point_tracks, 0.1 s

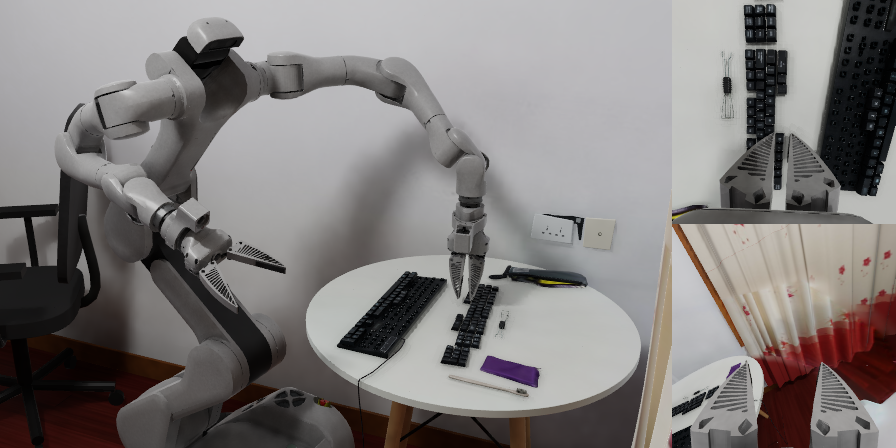R -148 121 1413, 77 51 -38, -63 51 -58, 119. L 329 176 1885, 1 94 34, -94 -11 31, 23. Base. Camera 842, 0 -94 -34
0: (214.2, 254.3, 1.459)
1: (283.1, 267.3, 1.453)
2: (232.7, 308.4, 1.373)
10: (467.5, 249.5, 1.844)
11: (456.7, 292.0, 1.892)
12: (473.5, 294.3, 1.878)
base: (0.000, 0.000, 0.000)

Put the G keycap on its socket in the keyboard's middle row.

0: (214.1, 254.2, 1.459)
1: (283.0, 267.1, 1.453)
2: (232.7, 308.2, 1.373)
10: (465.5, 250.9, 1.846)
11: (454.6, 293.4, 1.893)
12: (471.6, 295.7, 1.880)
